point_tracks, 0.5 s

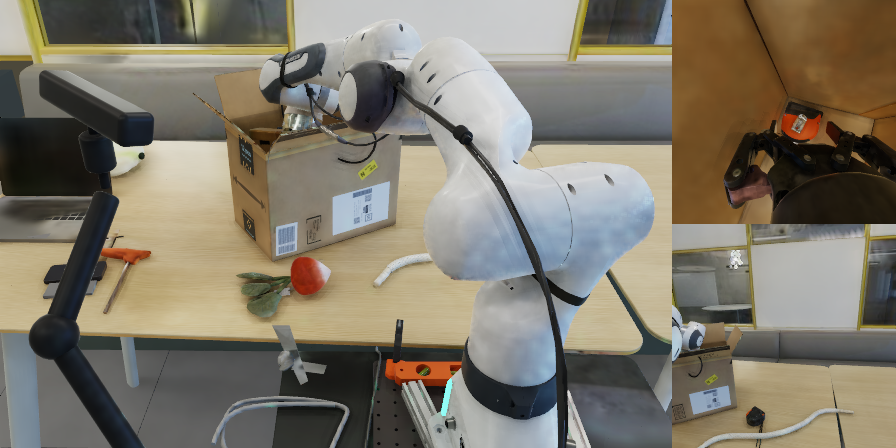R -114 -25 1309, -19 98 1, -75 -15 65, 88. Camera 728, 0 -86 -51
0: (295.7, 160.7, 1.307)
1: (302.8, 216.1, 1.274)
2: (269.7, 209.6, 1.344)

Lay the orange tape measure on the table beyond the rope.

0: (297.5, 167.8, 1.317)
1: (302.0, 223.2, 1.282)
2: (270.5, 215.3, 1.354)
